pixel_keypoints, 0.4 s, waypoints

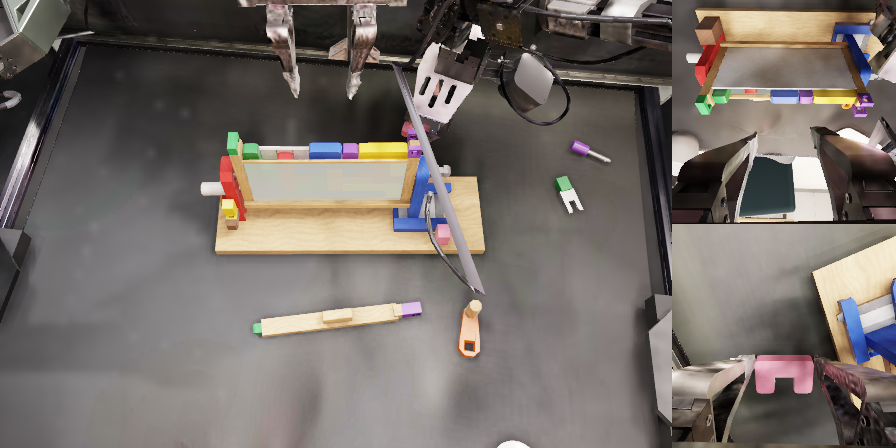R 126 -134 768, 1 44 90, -38 84 -40, 52. L -13 -136 578, 1 80 60, 100 -1 0, 45. Camera 699, -1 -43 -90

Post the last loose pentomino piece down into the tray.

R647141254608216293602253320 L318105271405297312323306327
